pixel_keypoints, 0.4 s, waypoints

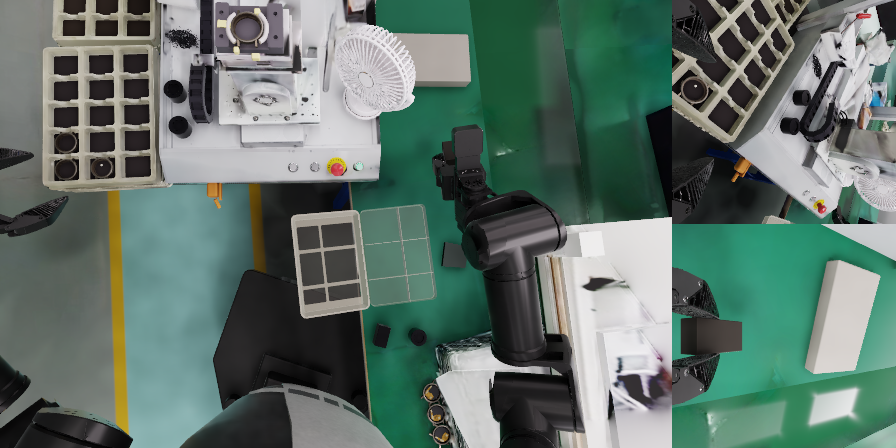R 264 -157 840, 12 -53 84, 98 -9 -20, 34. L -485 -85 634, 59 -48 65, 66 75 -4, 92. Camera 884, 7 -9 -99

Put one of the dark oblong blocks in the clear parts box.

R581550522564486486581485498
